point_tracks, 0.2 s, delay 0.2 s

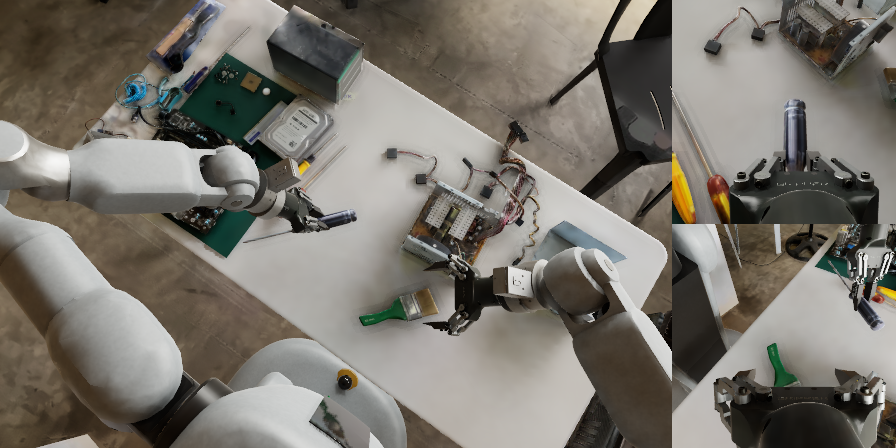R 162 134 994, -64 16 75, 6 -97 26, 95. L -23 -3 1132, 53 24 81, 25 87 -42, 23. Camera 1148, 0 -26 -97
0: (478.6, 292.5, 0.904)
1: (423.7, 328.5, 0.980)
2: (424.5, 266.2, 1.009)
10: (291.0, 207.5, 1.034)
11: (327.7, 231.8, 1.123)
12: (322.6, 213.8, 1.141)

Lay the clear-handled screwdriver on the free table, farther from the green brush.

0: (478.6, 292.5, 0.904)
1: (423.7, 328.4, 0.980)
2: (424.5, 266.2, 1.009)
10: (288.1, 215.8, 1.055)
11: (322.9, 234.7, 1.148)
12: (320.7, 226.5, 1.156)
